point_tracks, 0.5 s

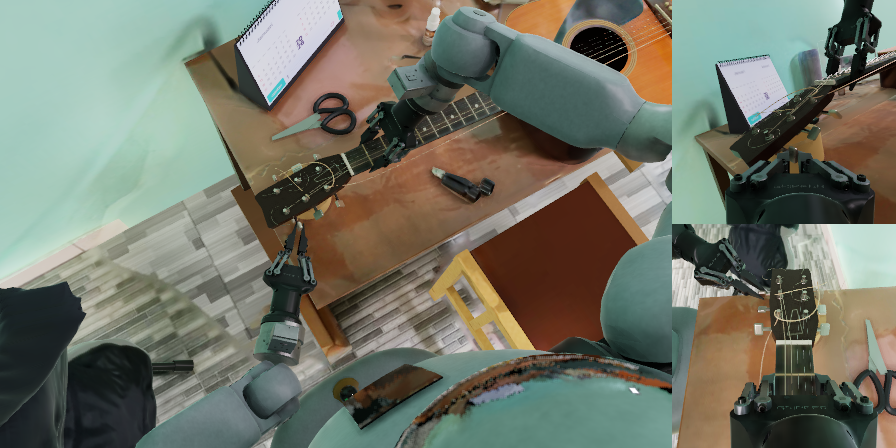R 55 -117 1093, -45 46 77, -42 -87 27, 45. L -66 7 1104, 13 -88 45, 96 22 15, 11. Camera 1111, 0 -29 -96
0: (402.7, 119.2, 1.001)
1: (374.7, 173.8, 1.084)
2: (358.9, 143.6, 1.101)
10: (288.2, 289.5, 1.050)
11: (307.6, 229.5, 1.106)
12: (290.8, 225.8, 1.101)

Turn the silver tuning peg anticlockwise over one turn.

0: (402.6, 120.0, 1.001)
1: (369.1, 164.4, 1.089)
2: (364.1, 155.1, 1.095)
10: (289.0, 290.3, 1.050)
11: (303.0, 226.8, 1.097)
12: (296.4, 229.8, 1.112)
